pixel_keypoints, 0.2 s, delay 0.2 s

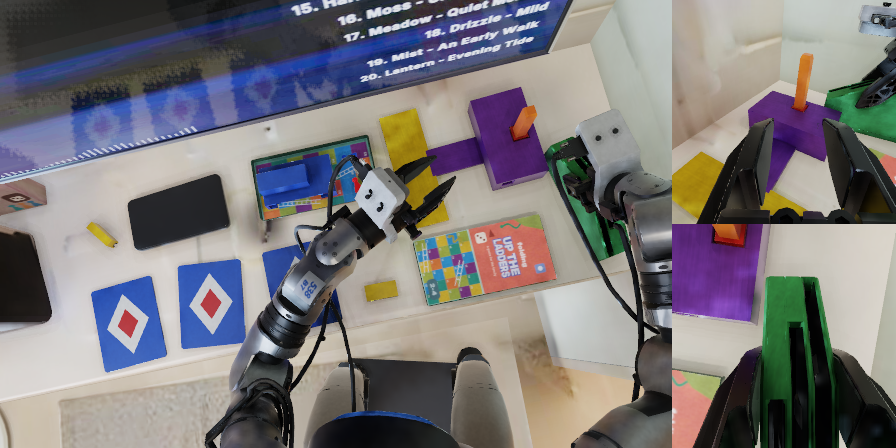R 319 -65 785, -9 -29 95, 92 -38 -3, 34. L 128 -65 756, 79 -60 11, 60 73 -31, 33. Camera 850, -12 -18 -98

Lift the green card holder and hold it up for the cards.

R800452459738424464753414466 L499512508598486500569413507
